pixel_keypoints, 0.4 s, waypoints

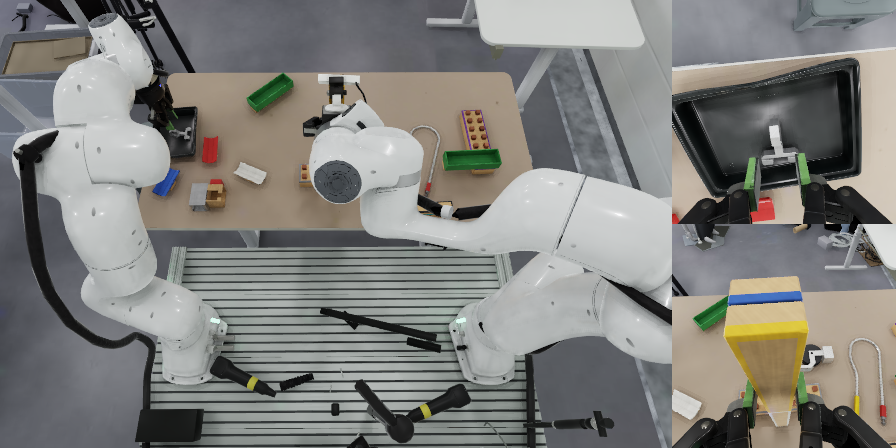R 2 -234 865, -1 -51 86, 100 -2 0, 32. L -508 -315 1208, 8 44 89, 4 -90 44, 33. Camera 1043, -1 -41 -91

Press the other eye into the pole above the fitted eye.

R502368500496342500505342500 L314308502334340501333357506
